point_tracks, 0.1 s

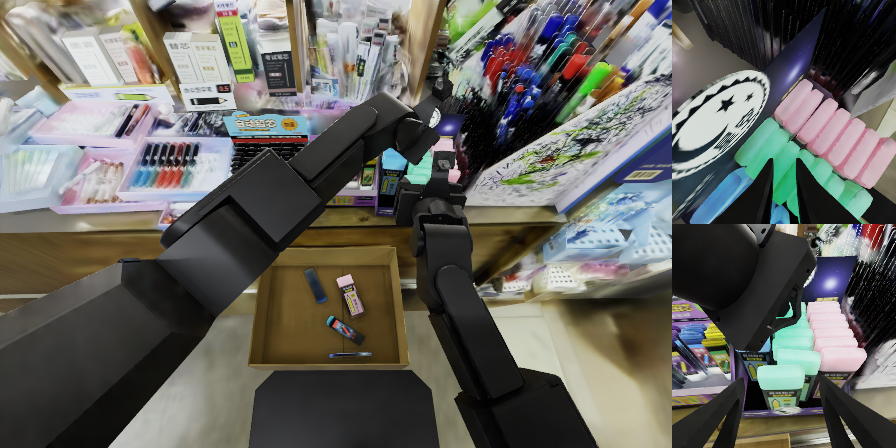R 156 -75 552, 6 -62 79, 100 5 -3, 58. L 171 -158 609, 52 4 86, 61 69 -40, 17. Base. Camera 882, 0 -50 -86
0: (433.8, 223.2, 0.458)
1: (399.5, 182.3, 0.553)
2: (441.8, 184.4, 0.551)
10: (400.2, 128.5, 0.506)
11: (426.3, 152.1, 0.602)
12: (413.2, 141.5, 0.616)
base: (0.000, 0.000, 0.000)

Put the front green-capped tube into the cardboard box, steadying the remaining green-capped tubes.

0: (431.8, 223.3, 0.465)
1: (398.1, 182.7, 0.560)
2: (439.5, 184.8, 0.558)
10: (399.6, 130.1, 0.510)
11: (424.7, 153.8, 0.607)
12: (411.7, 143.6, 0.621)
